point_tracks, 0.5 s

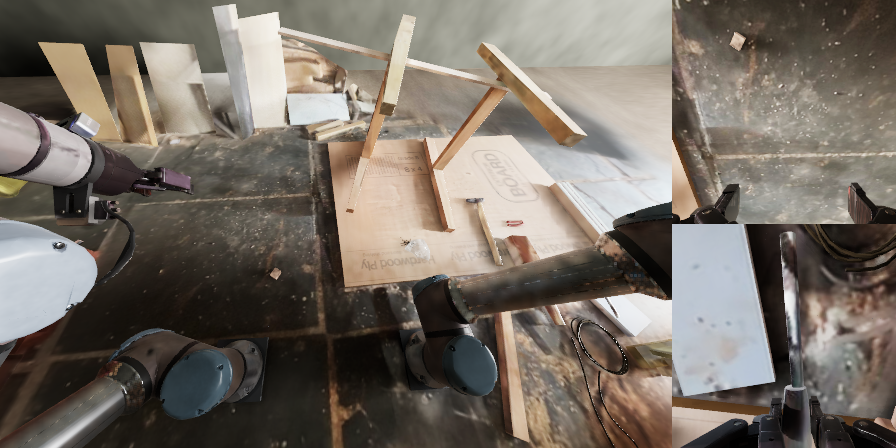R 959 185 702, -7 35 93, -98 17 -14, 25. L -372 -76 425, -4 6 100, -100 3 -4, 88. Camera 771, 3 -51 -86
0: (643.9, 269.4, 0.591)
1: (597.3, 272.3, 0.706)
2: (587.8, 274.8, 0.699)
10: (109.7, 172.4, 0.305)
11: (146.5, 190.9, 0.422)
12: (195.8, 189.7, 0.427)

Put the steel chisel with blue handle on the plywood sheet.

0: (598.1, 217.0, 0.658)
1: (559.4, 229.1, 0.769)
2: (558.1, 232.3, 0.762)
